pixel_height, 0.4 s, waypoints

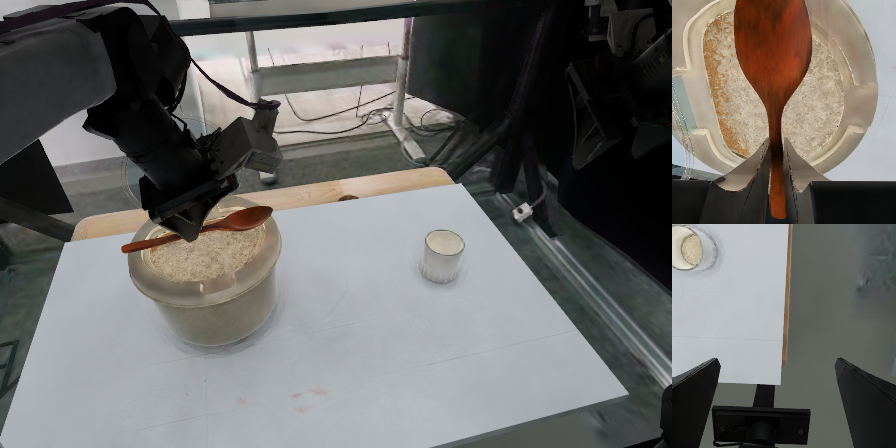R 342 285 473, -14 87 47, 96 0 29, 87. L -179 358 407, 26 93 25, 35 16 -92, 9. Camera 552, 0 65 76, 100 0 0

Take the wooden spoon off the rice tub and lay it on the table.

R527211170519471511500 L244276192501458500491
